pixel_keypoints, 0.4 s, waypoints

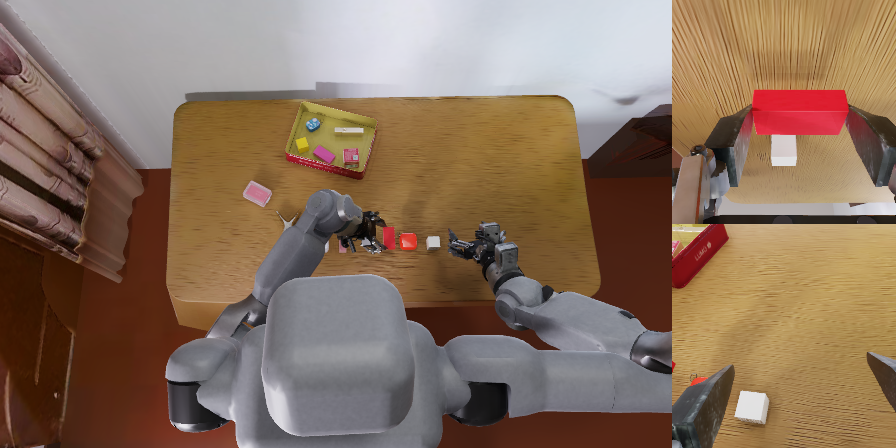R 328 7 1311, -17 -51 84, 97 -21 7, 87. L 134 37 1409, 52 23 82, -2 -96 29, 59. Camera 1405, 0 -31 -95

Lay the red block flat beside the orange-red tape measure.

R648543500608511500650497500 L527507522546507519548538522
